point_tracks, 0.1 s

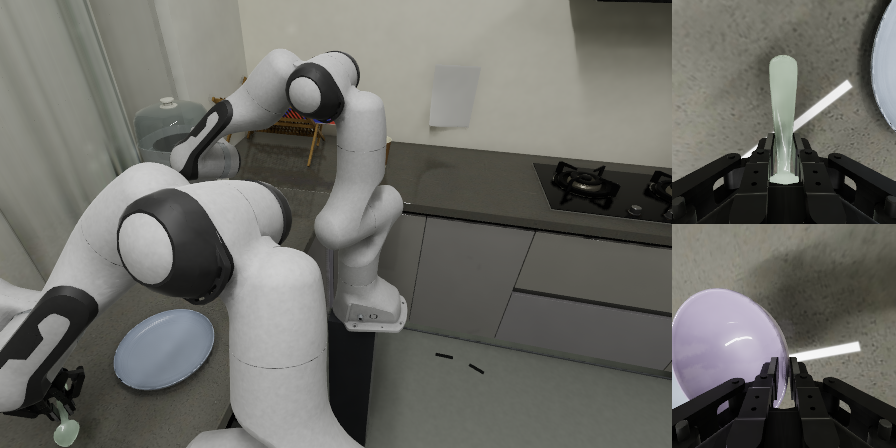R -426 35 1152, -18 93 31, 49 -19 85, 10. L -547 369 745, -1 82 58, 81 -34 49, 15. Camera 816, 0 -81 -58
0: (200.3, 198.2, 1.115)
1: (193.5, 236.5, 1.139)
2: (201.5, 234.4, 1.165)
10: (33.9, 374.2, 0.676)
11: (71.7, 404.3, 0.754)
12: (51.1, 414.5, 0.737)

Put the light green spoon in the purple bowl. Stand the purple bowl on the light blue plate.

0: (200.3, 198.2, 1.115)
1: (194.9, 236.1, 1.143)
2: (200.2, 234.7, 1.160)
10: (34.4, 374.0, 0.675)
11: (68.3, 405.9, 0.750)
12: (56.5, 411.9, 0.741)
